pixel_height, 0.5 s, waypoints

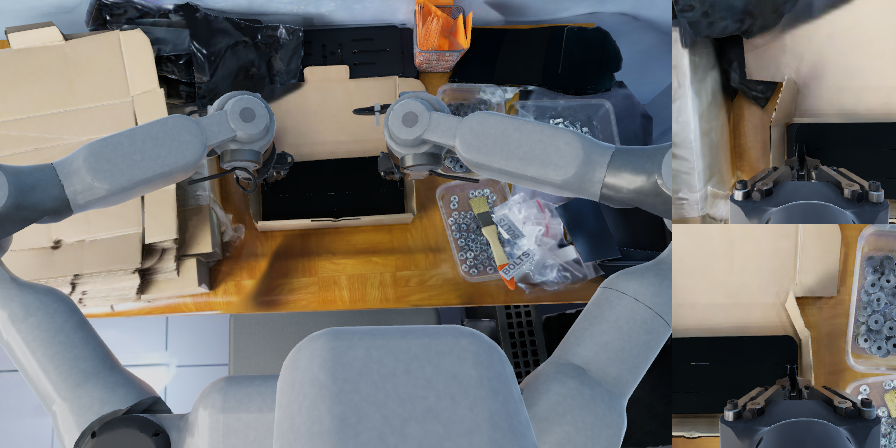R 116 1169 341, 0 100 6, 100 0 6, 9. L -124 1169 336, 1 100 5, 100 -1 6, 9. Camera 1241, 0 98 21, 100 0 0

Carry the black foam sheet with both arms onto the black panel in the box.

R397184037495500500491 L268185038496500500491
